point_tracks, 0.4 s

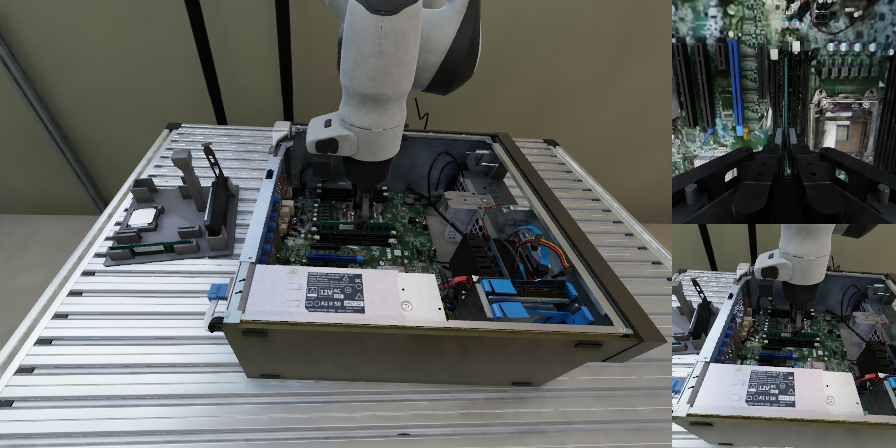R 43 -6 533, -2 69 72, 1 -72 69, 4. Camera 453, 5 -69 -72
0: (366.2, 165.3, 0.446)
1: (360.1, 225.2, 0.525)
2: (359.5, 215.9, 0.541)

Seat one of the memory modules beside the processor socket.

0: (365.4, 167.4, 0.449)
1: (359.4, 225.7, 0.529)
2: (358.9, 217.9, 0.543)
